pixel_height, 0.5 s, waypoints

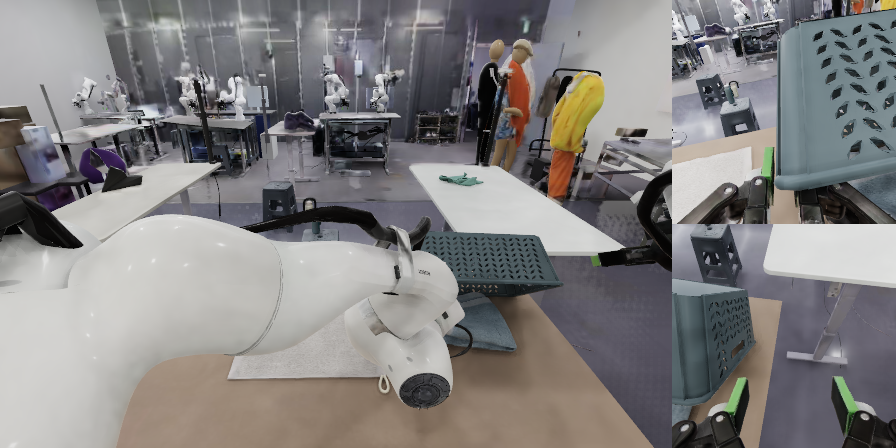R 592 359 577, -4 62 78, 99 -5 9, 71. L 166 439 620, 14 16 98, 98 11 -16, 14. Camera 582, 0 43 90, 100 0 0

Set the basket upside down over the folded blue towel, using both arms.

R629253244500500500513 L406290132469499501501
